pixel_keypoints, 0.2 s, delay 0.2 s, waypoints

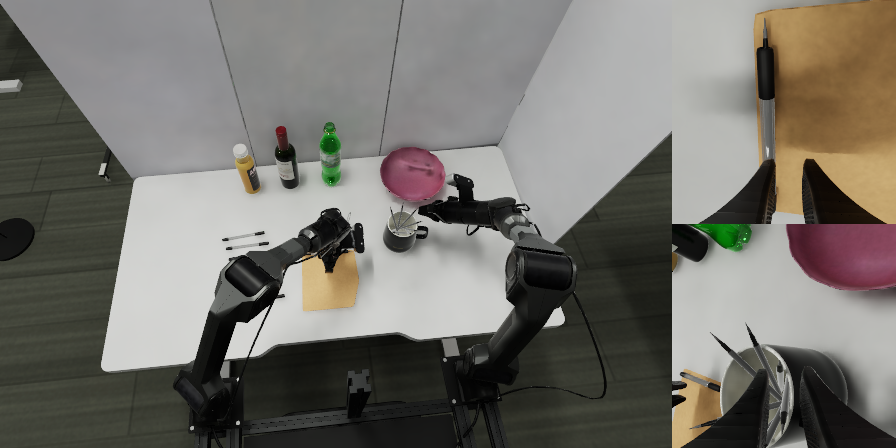R 240 -36 1082, -64 -7 77, 76 11 64, 16. L -27 80 1123, -11 35 93, 4 94 -35, 14. Camera 1063, -2 -49 -87

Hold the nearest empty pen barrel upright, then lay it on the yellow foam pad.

R627483503582478500592481504 L448552466449590460449567467
